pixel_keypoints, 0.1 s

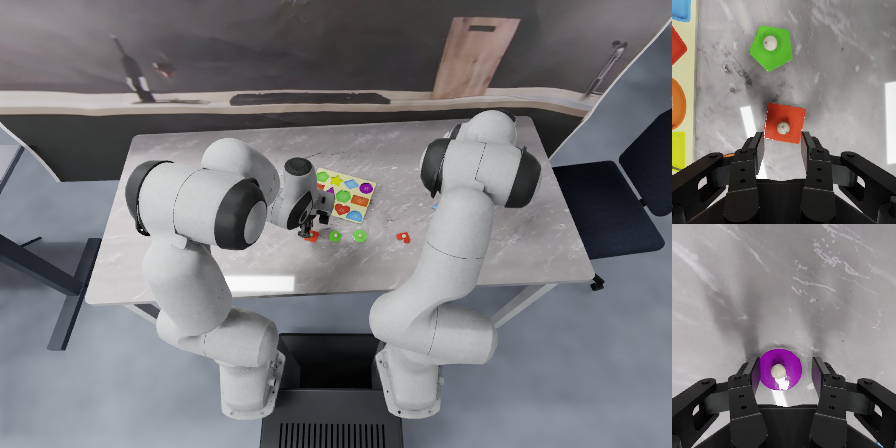R 485 -132 1327, 6 51 86, -29 83 -47, 46. L -90 16 1227, 1 49 87, -18 86 -48, 34. Camera 1121, -2 -49 -87

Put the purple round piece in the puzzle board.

R646411496637429499635455496 L466460498469504496470479500
